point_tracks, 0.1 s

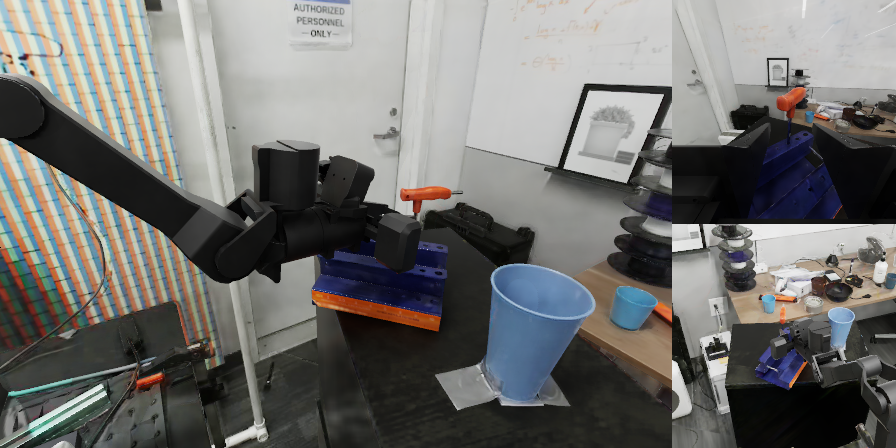R 84 -13 473, 79 -16 59, 60 34 -72, 49. Camera 337, -1 -90 -43
0: (326.6, 229.1, 0.403)
1: (378.0, 207.9, 0.498)
2: (413.1, 223.1, 0.449)

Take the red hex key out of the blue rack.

0: (348.4, 229.2, 0.405)
1: (390.5, 206.8, 0.503)
2: (425.3, 218.9, 0.461)
